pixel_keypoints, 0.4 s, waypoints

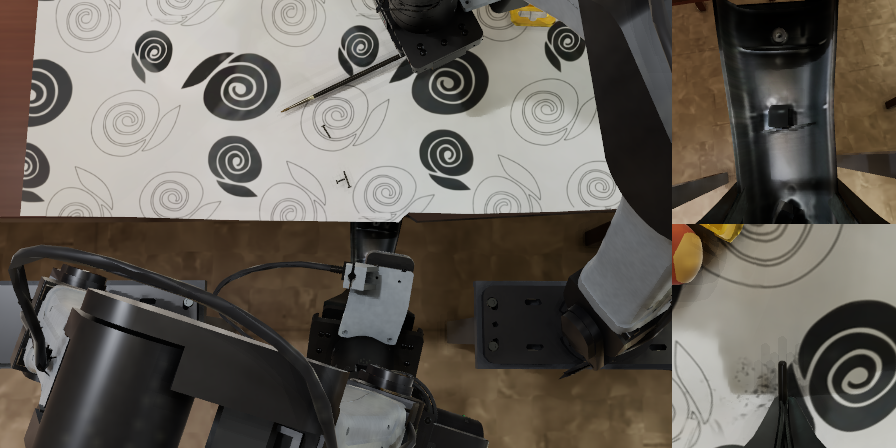R 83 -174 733, 12 14 98, 42 89 -18, 3. L 31 79 781, 8 -48 87, 99 14 -1, 38. Camera 725, -1 -15 -99

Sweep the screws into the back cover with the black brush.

R597156492594218493602244495 L525733501540619501521615500
